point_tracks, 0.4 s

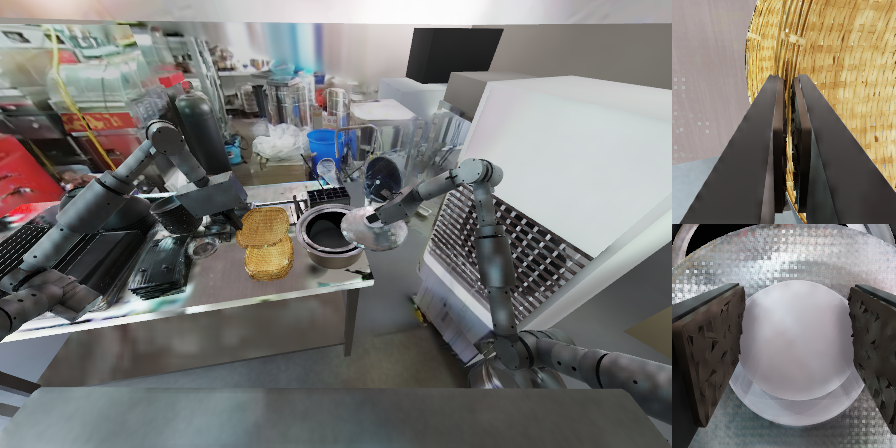R 121 -27 703, -54 28 80, 62 -50 60, 39. L -299 3 689, 24 67 71, 96 -25 -9, 2. Base. Camera 655, 1 -75 -66
0: (404.8, 201.6, 0.608)
1: (369.7, 220.1, 0.686)
2: (379.6, 211.0, 0.721)
10: (213.2, 195.4, 0.605)
11: (241.1, 224.2, 0.688)
12: (234.6, 226.0, 0.690)
base: (0.000, 0.000, 0.000)

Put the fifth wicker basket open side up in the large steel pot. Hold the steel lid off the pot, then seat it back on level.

0: (436.0, 206.6, 0.580)
1: (396.2, 224.6, 0.660)
2: (404.3, 216.1, 0.691)
10: (243.4, 187.3, 0.620)
11: (264.3, 217.0, 0.706)
12: (258.2, 218.0, 0.708)
base: (0.000, 0.000, -0.001)
